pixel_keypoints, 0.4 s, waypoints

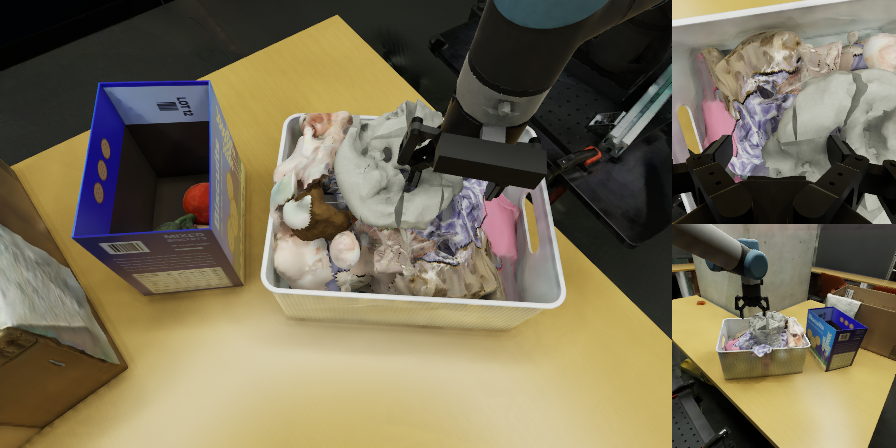R 144 -48 539, -2 45 89, -98 -19 7, 85. Camera 686, -1 -45 -89

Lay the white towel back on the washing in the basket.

R658308421
